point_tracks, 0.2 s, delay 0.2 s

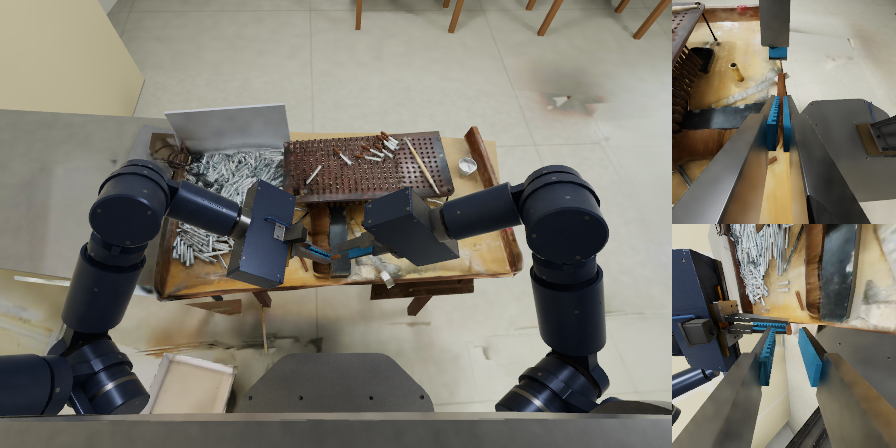R 24 45 556, -77 27 58, 64 42 65, 22. L -23 60 580, 76 37 54, -6 86 -50, 4. Base. Head 0 60. Camera 629, 0 -50 -87
0: (412.8, 232.1, 0.486)
1: (342.5, 245.4, 0.542)
2: (357.3, 254.4, 0.569)
10: (265.2, 233.7, 0.516)
11: (322.8, 263.0, 0.574)
12: (323.9, 250.8, 0.586)
base: (0.000, 0.000, 0.000)
head: (0.000, 1.048)

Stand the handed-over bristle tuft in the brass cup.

0: (404.6, 236.4, 0.493)
1: (336.1, 249.1, 0.549)
2: (350.8, 257.7, 0.576)
10: (265.2, 233.7, 0.516)
11: (322.8, 261.9, 0.575)
12: (323.7, 251.9, 0.585)
